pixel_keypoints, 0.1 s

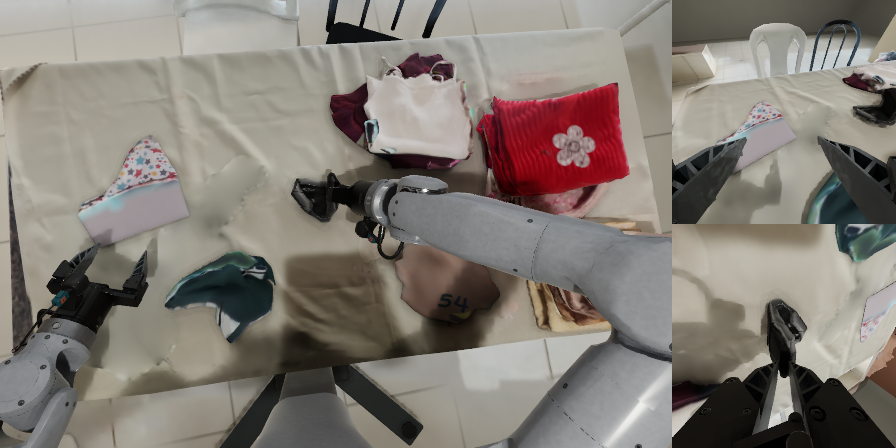R 9 -67 805, -49 -20 85, -86 -5 -51, 9. L -386 54 697, 8 -72 69, 99 15 4, 83. Camera 901, 6 -12 -99

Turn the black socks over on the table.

R561468539531458533523455539
